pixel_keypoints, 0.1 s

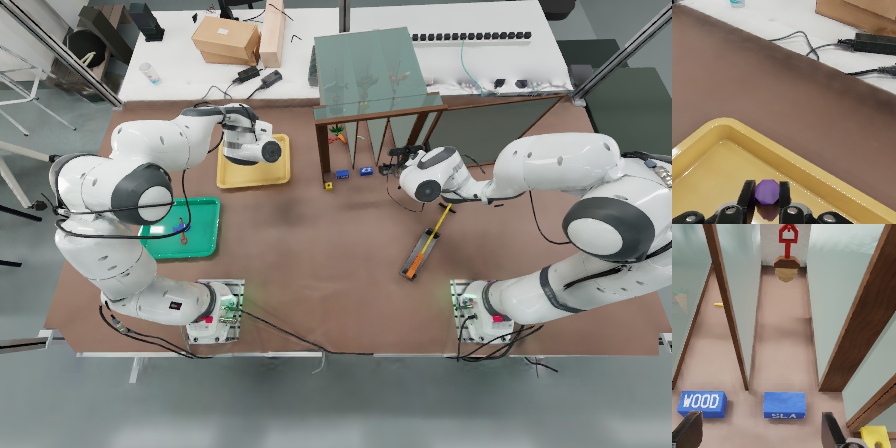R 234 -239 1021, -7 -42 90, 99 -15 0, 80. L -371 -355 1092, -48 -36 80, 76 -62 18, 17. Camera 1051, -2 -32 -95

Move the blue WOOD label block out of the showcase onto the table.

R548423548531418544551413547 L421382500416375499413378502
